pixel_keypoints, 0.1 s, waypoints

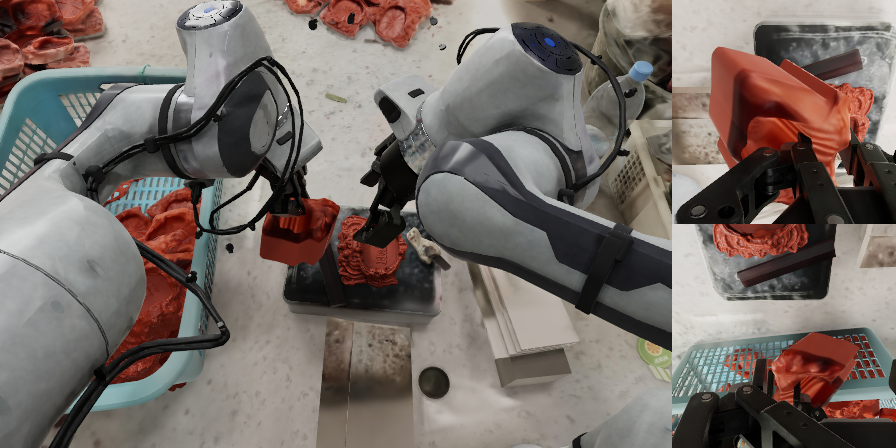R 38 -18 688, -41 38 83, -14 87 -47, 88. L -55 -29 758, 20 53 82, 11 -85 52, 25. Camera 954, 0 -48 -88

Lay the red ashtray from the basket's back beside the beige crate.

R565408512526422512516520508 L449392490472456486471472503
